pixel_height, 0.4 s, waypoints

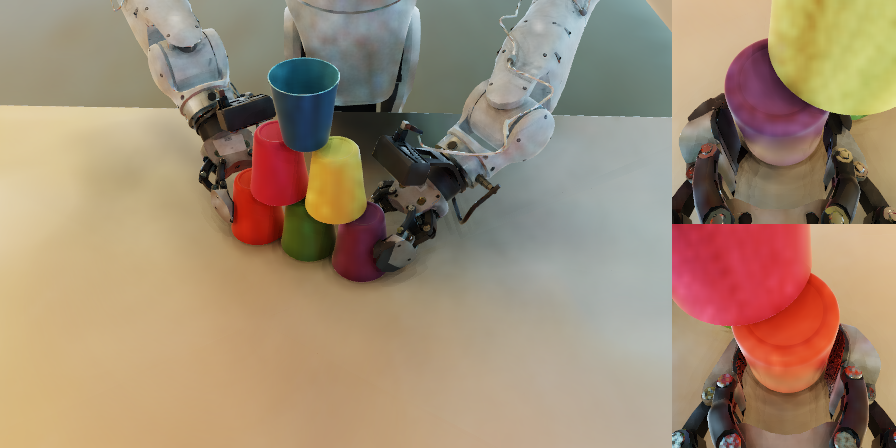R -107 563 604, 44 47 -76, -87 0 -50, 70. L 42 564 539, -76 46 -46, -51 0 86, 69. Camera 595, 0 70 71, 100 -1 0

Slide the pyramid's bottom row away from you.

R259208035500499499486 L362241034501500501486
